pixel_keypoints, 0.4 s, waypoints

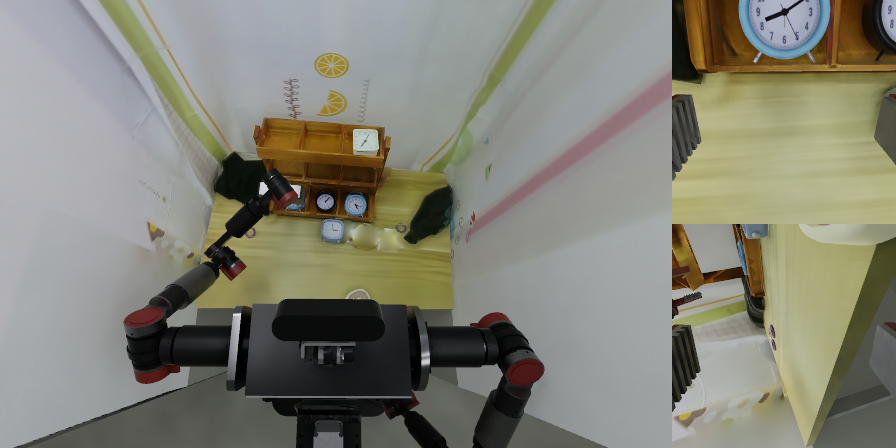R 36 353 1140, -43 -74 52, -3 58 81, 69. L -175 -81 1167, 0 16 99, 100 9 -2, 70. Camera 1267, 1 -32 -95

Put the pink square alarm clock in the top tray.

R541697556531643533529649547 L446454500
